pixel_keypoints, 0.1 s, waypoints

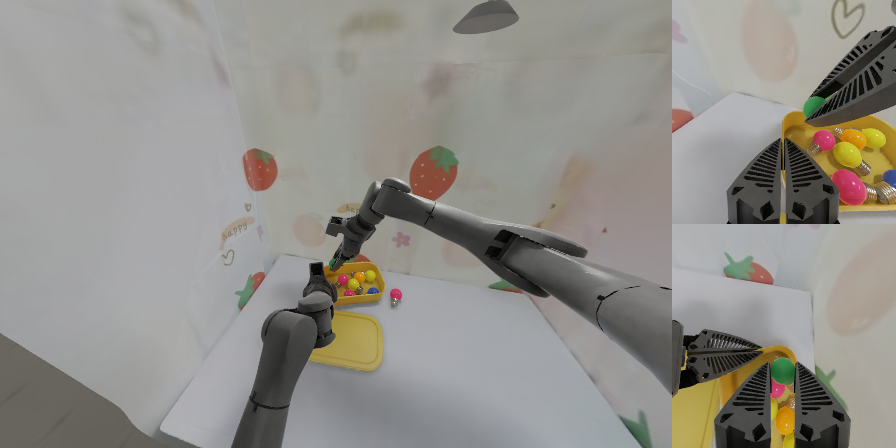R -6 151 719, -38 66 64, 16 -64 75, 43. L -55 222 707, -5 11 99, 99 -10 6, 3. Base. Camera 607, 0 -85 -53

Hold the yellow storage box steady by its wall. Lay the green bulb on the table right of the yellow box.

R513531490499567497501551485 L484599500488587500485588501 B500500500
